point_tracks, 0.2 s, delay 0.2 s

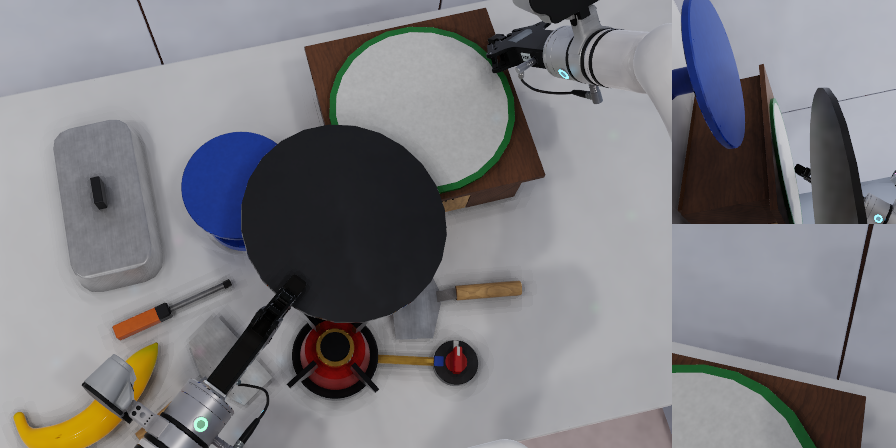R 197 -222 1027, -35 -26 90, 84 -51 18, 0. L -43 65 877, 57 -74 36, 17 -32 -93, 5. Camera 1024, 0 -33 -94
0: (553.4, 49.8, 0.919)
1: (489.8, 46.9, 1.025)
2: (502.9, 39.3, 1.029)
10: (224.6, 378.2, 0.834)
11: (296.8, 283.1, 0.865)
12: (293.9, 289.0, 0.889)

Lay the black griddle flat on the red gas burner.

10: (213.6, 431.4, 0.822)
11: (287.4, 333.5, 0.854)
12: (285.3, 337.0, 0.873)
